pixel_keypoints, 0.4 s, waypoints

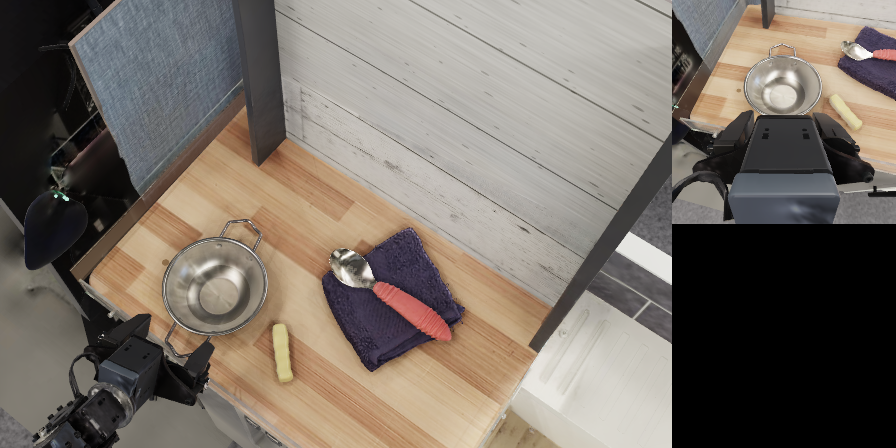R -143 105 719, 30 -36 88, 92 36 -17, 55. Camera 762, 0 -44 -90

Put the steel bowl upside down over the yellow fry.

R260785518298641514378694513
